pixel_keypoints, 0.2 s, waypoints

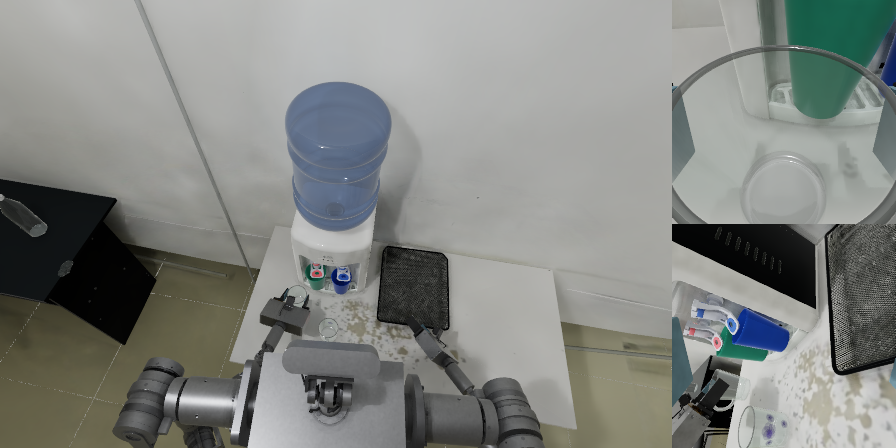R 268 336 1221, -43 -53 73, 55 49 68, 82. L -144 265 1349, 27 -48 83, 95 25 -16, 73. Camera 1386, 0 -56 -83

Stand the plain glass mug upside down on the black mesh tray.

R601692498573641493581657497 L447640490471610490450601489
